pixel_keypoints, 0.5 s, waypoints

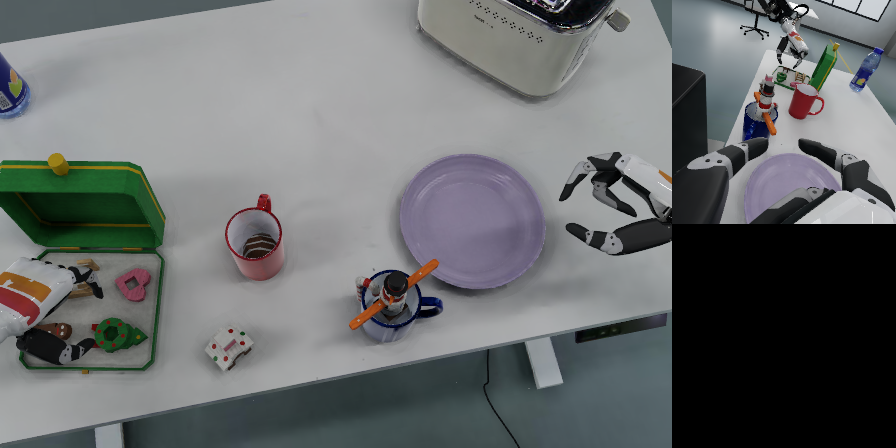R 251 -14 785, -95 25 16, -24 -97 10, 25, tips -8 108 204, -9 157 208, -16 119 145, -37 124 145, -55 128 144. L -308 116 895, 42 41 81, 21 -91 35, 54, tips -16 108 186, -13 188 188, 1 134 131, 21 141 129, 39 150 128. Camera 948, 0 -37 -93

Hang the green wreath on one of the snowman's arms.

R842439500736514499724449500i500499500m500500500 L181604521269606516248700513i500500500
